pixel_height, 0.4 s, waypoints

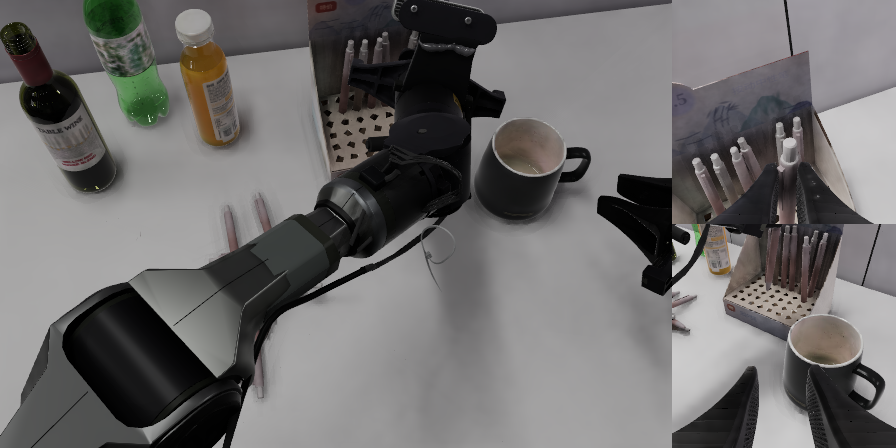R 263 527 330, -67 36 65, 70 0 71, 25. L 90 511 485, 9 43 90, 98 15 -16, 10. Camera 697, 0 87 50, 100 0 0

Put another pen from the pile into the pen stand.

R622198170500500500499 L415037166503493485490
